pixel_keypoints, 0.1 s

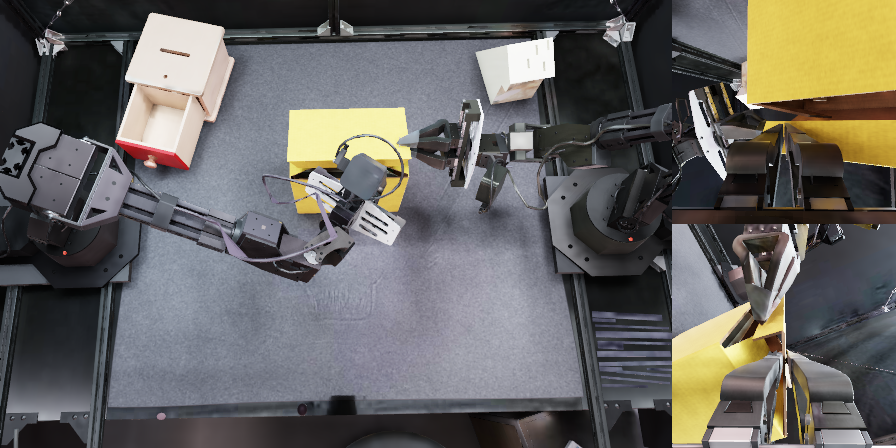R 106 -124 868, -100 1 1, -2 -65 -76, 2. L 71 -84 864, 50 -60 62, -83 -53 16, 0. Camera 1010, -1 -29 -96

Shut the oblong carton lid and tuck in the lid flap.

R642382500567391498567379502 L506490499540418499551428499
